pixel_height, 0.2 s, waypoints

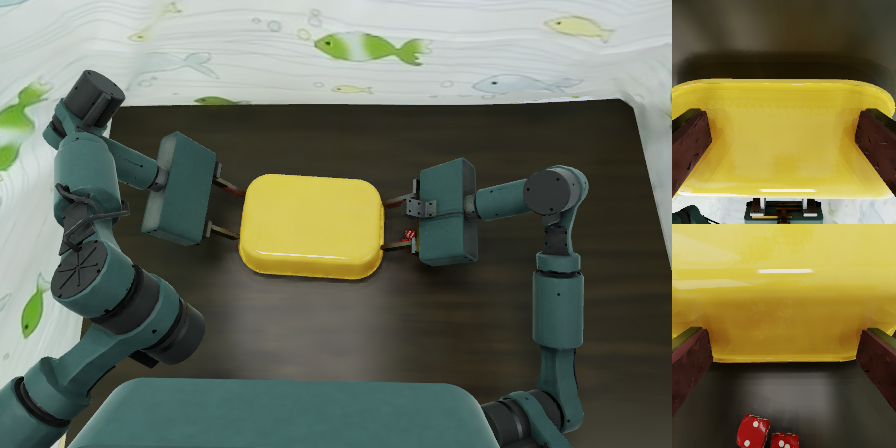R 90 786 260, -75 66 3, 7 3 100, 67. L -168 780 279, 61 79 -7, 7 4 100, 67. Camera 839, 0 95 32, 100 0 0

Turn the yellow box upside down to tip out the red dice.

R385227043502501500499 L233216048499499501498
